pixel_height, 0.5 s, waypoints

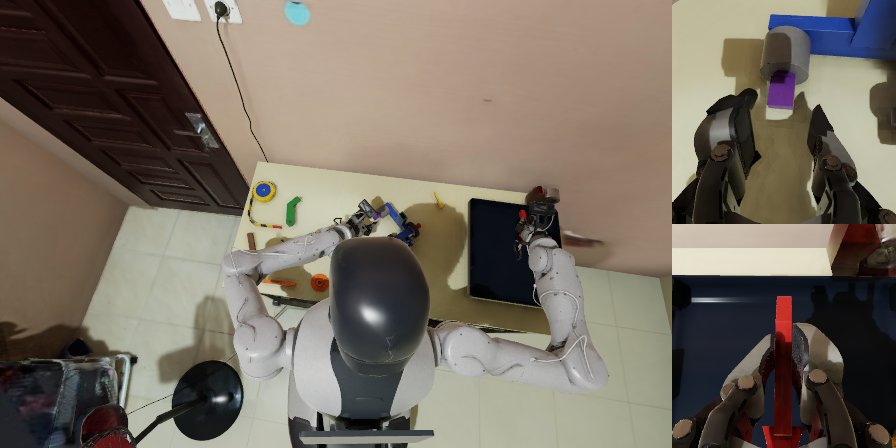R 695 1081 408, 17 59 79, 98 -5 -17, 12. L 132 1171 447, 64 52 57, 64 5 -77, 36. Camera 1227, -1 94 34, 100 1 0

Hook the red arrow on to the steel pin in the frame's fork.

R511204177483489497488 L368221066500500500501
